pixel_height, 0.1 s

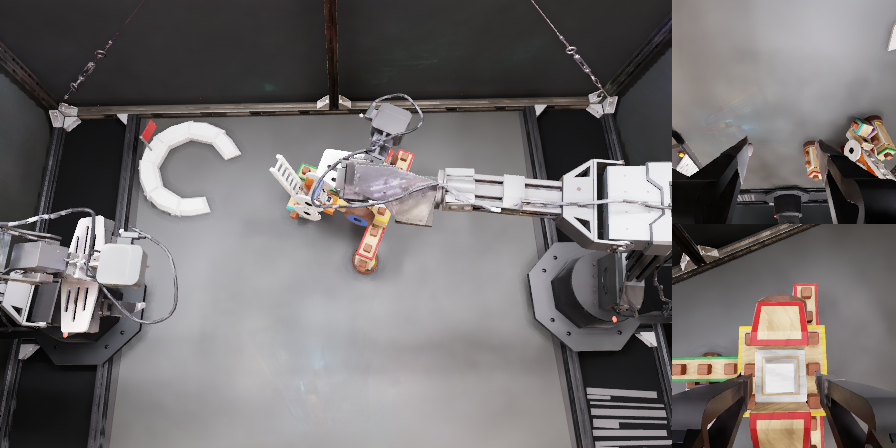R 55 744 316, 17 89 42, 92 1 -39, 50. L -290 691 135, 41 91 1, 0 -1 100, 51. Camera 925, -1 95 31, 100 1 0

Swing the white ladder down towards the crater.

R372184188500501500501 L141284233500500500501
